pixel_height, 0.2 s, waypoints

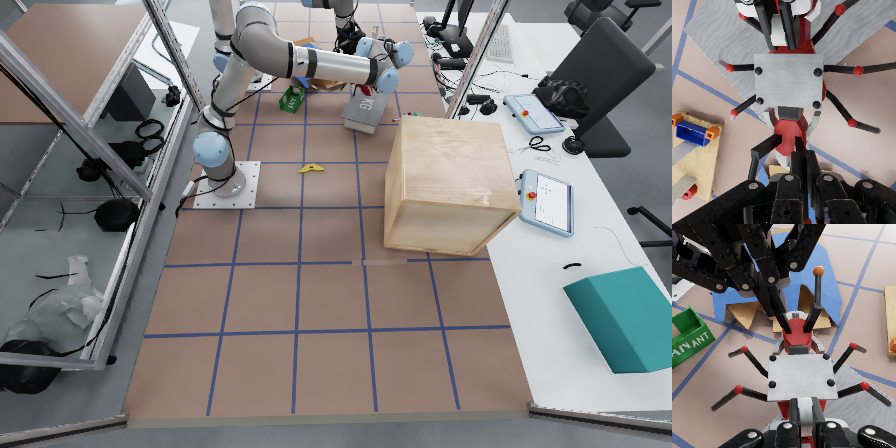R 134 790 1197, -38 70 61, 88 6 48, 11. L 69 762 1270, 13 98 16, -86 19 -47, 8. Camera 993, 2 87 49, 100 -2 0

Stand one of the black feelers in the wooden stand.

R363077202500500500489 L348060235500500500492
